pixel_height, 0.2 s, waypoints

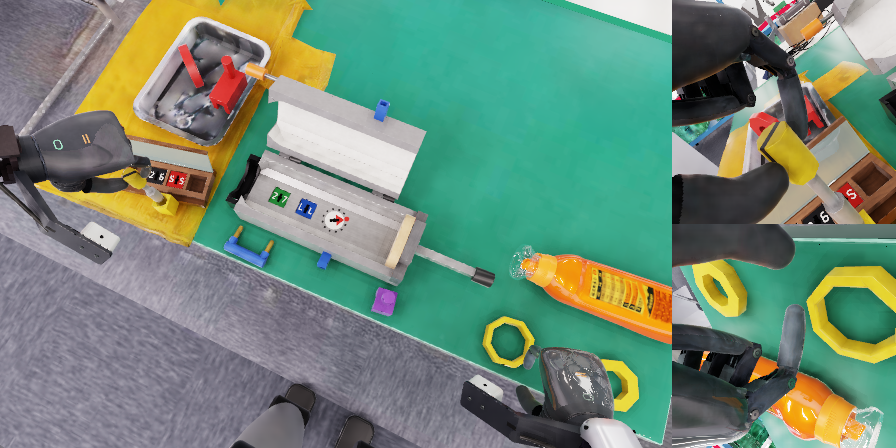R 298 708 -44, 0 100 0, 28 0 96, 26, tips 44 124 98, 50 124 145, 32 95 72, 10 104 72, -13 111 70. L -308 611 246, 11 98 16, -87 17 -46, 16, tips 38 -126 84, 44 -128 147, 18 -97 70, -3 -104 71, -18 -108 68. Camera 759, 0 96 28, 100 0 0

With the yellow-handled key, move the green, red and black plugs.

R526378051500500500499t500500501i500501500 L133182143500500500496t500500500i500501500r500500500
